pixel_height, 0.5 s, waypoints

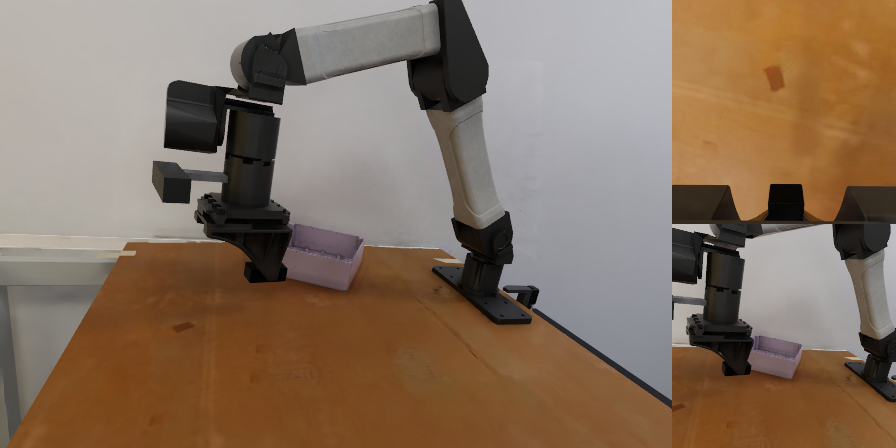R -58 209 473, -4 100 -2, -51 0 86, 22. Camera 271, 4 28 96, 99 -14 0

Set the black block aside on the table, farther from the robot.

R241288017502510493478
